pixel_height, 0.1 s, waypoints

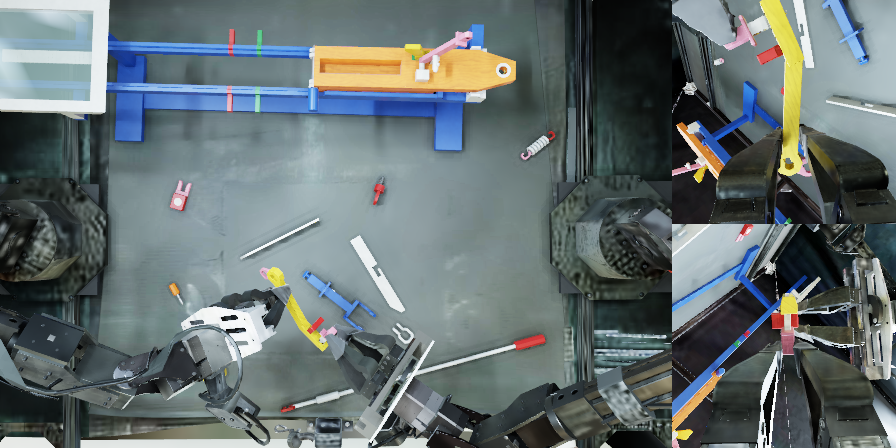R 1 637 -134, -81 27 52, -54 -68 -50, 7. L -72 642 -79, 64 71 29, -69 70 -20, 11. Camera 839, 0 100 2, 100 0 0

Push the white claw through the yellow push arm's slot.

R333340194499500499493 L282293199500500499489
